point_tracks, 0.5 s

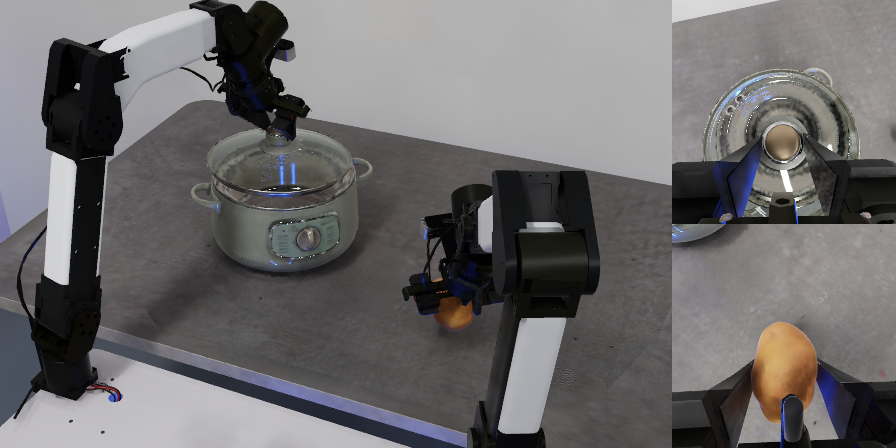R 164 120 1257, -12 48 87, 97 -14 21, 61. L -91 -149 1390, 29 53 80, 80 32 -50, 46. Camera 847, 0 -84 -55
0: (469.9, 271.1, 1.152)
1: (422.8, 311.2, 1.249)
2: (475.1, 302.4, 1.265)
10: (251.7, 81.6, 1.295)
11: (294.9, 136.6, 1.374)
12: (263.5, 125.5, 1.407)

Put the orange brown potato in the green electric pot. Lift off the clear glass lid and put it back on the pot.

0: (461.7, 221.4, 1.124)
1: (424.7, 260.6, 1.226)
2: (450.9, 256.2, 1.235)
10: (215.1, 55.3, 1.306)
11: (246.6, 103.9, 1.404)
12: (236.2, 101.5, 1.411)
